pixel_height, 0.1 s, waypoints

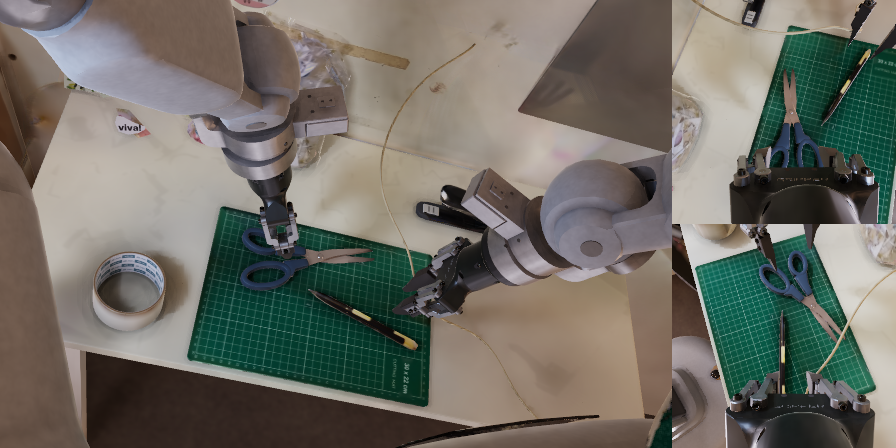R 300 770 414, -28 95 14, 42 -1 91, 32. L 149 773 485, 33 94 6, 17 0 -98, 59. Camera 846, 23 81 54, 96 -27 0

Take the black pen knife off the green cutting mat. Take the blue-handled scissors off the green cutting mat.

R401304076499500500500 L290231076500500500499
